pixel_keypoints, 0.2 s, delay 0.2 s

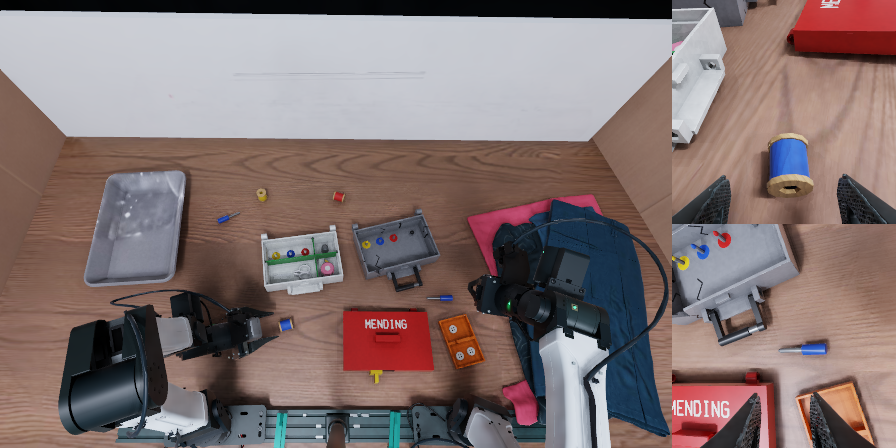R 285 129 723, -24 -4 97, 95 19 25, 22. L -148 232 816, 87 -8 49, 27 90 -34, 50. Camera 876, 1 -45 -89

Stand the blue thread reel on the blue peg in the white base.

R684618500632593501648597499 L389667522445677512437628524
